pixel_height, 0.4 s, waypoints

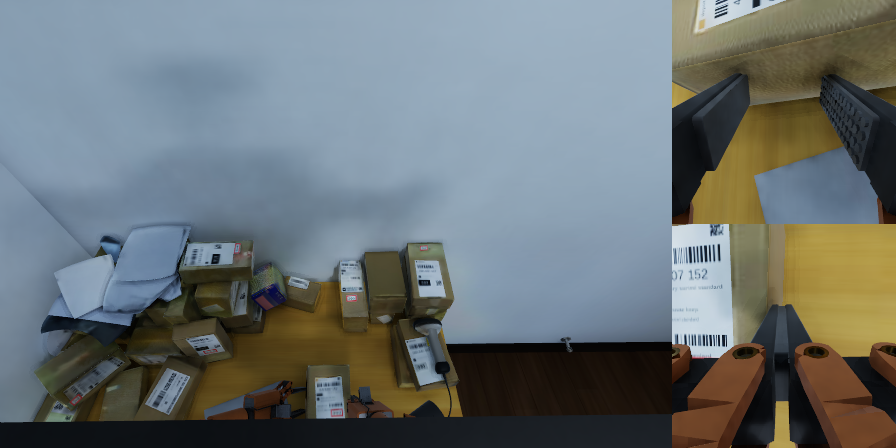R 53 974 220, -20 89 41, 98 18 10, 0. L -91 984 224, 55 76 35, 2 41 -91, 47. Base. Camera 1065, 0 75 66, 100 0 0

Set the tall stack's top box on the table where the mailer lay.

R353402084501500500500 L302401073501500498501 B500500500
